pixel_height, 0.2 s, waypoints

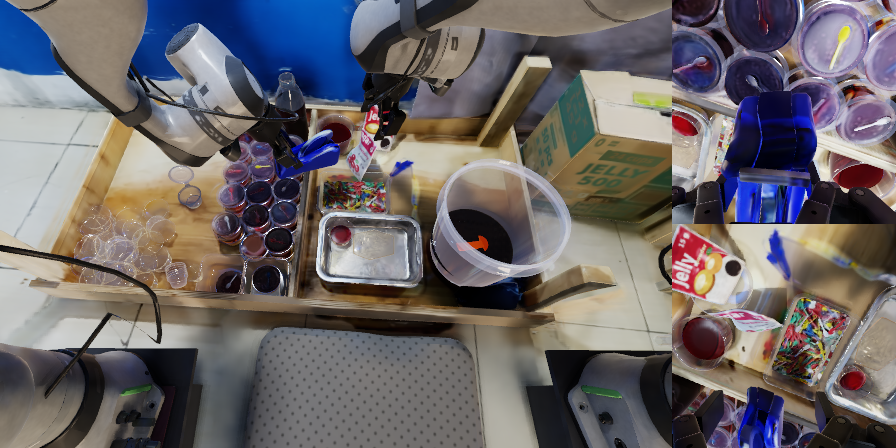R 82 586 540, -21 98 1, 31 8 -95, 78. L -98 663 513, 39 92 8, -31 5 95, 58. Camera 830, 0 90 45, 100 0 0

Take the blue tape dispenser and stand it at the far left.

R375125243502479499501 L276152173502489500460
